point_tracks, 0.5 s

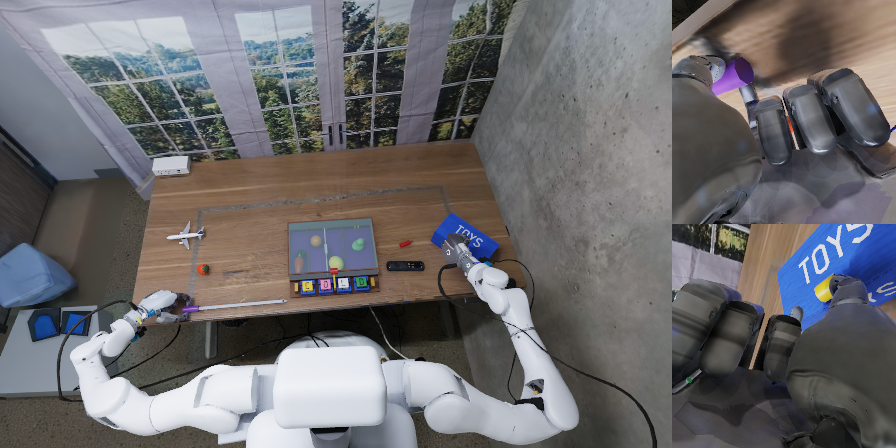R 446 72 1364, 58 -31 76, 74 58 -34, 39, tips -47 -143 242, -44 -191 242, -15 -141 140, 8 -146 132, 23 -149 128. L -534 308 1371, 32 46 83, -7 -86 50, 20, tips -59 147 229, -60 174 230, -27 144 136, -6 144 133, 13 147 129. Camera 1353, 0 -51 -86
0: (448.8, 256.7, 1.274)
1: (453.8, 239.4, 1.374)
2: (467.8, 249.1, 1.354)
3: (-0.047, -0.143, 0.242)
4: (-0.044, -0.191, 0.242)
5: (-0.015, -0.141, 0.140)
6: (0.008, -0.146, 0.132)
7: (0.023, -0.149, 0.128)
10: (164.5, 300.0, 1.271)
11: (188.2, 304.4, 1.381)
12: (186.9, 315.2, 1.361)
13: (-0.059, 0.147, 0.229)
14: (-0.060, 0.174, 0.230)
15: (-0.027, 0.144, 0.136)
16: (-0.006, 0.144, 0.133)
17: (0.013, 0.147, 0.129)

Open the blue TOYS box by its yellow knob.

0: (449.8, 257.5, 1.295)
1: (454.2, 240.2, 1.396)
2: (468.7, 250.4, 1.375)
3: (-0.047, -0.144, 0.242)
4: (-0.044, -0.190, 0.242)
10: (164.8, 300.0, 1.271)
11: (188.2, 307.1, 1.376)
12: (187.5, 312.5, 1.366)
